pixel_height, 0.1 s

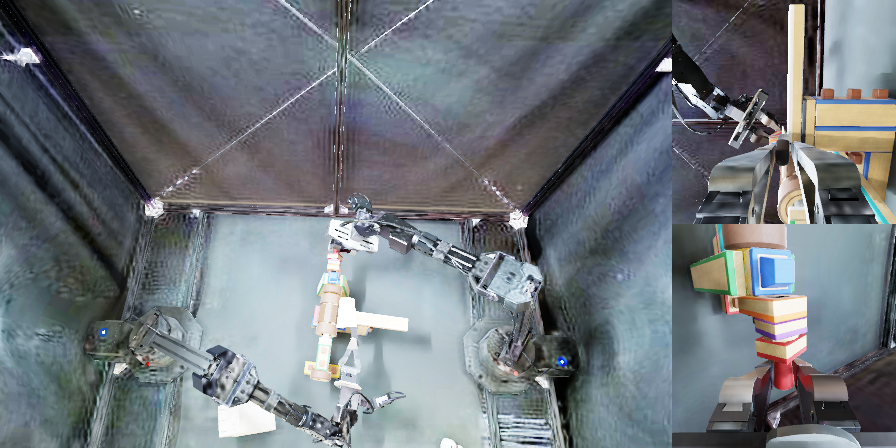R 20 1101 471, -50 86 7, -86 -50 13, 14. L 66 1113 213, 23 0 97, 1 100 0, 10. Camera 1246, 2 90 44, 100 -2 0

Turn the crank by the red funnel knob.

R336248144500500500486 L353345132500499500490
